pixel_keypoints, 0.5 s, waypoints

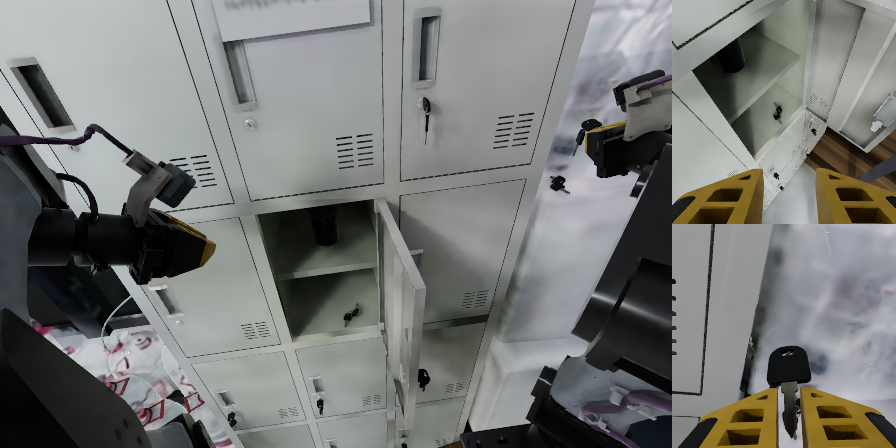R 435 -149 495, 5 -54 84, 93 -29 -24, 7. L -185 27 416, 63 9 77, 71 34 -61, 22. Camera 727, -10 -83 -56

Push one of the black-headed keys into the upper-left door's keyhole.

R807426453724371430737359433 L308480485421499424413480434
